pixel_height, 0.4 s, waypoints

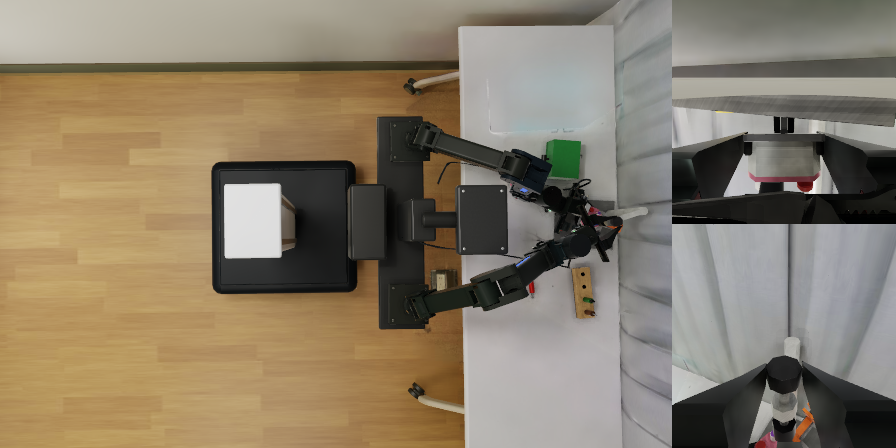R 810 1710 42, 90 17 41, 42 0 -91, 30. L 822 1928 62, 91 14 -39, 39 0 92, 68. Camera 1983, 2 100 2, 100 -2 0

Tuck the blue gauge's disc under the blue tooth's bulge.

R619222290500499501486 L590224055500506500481
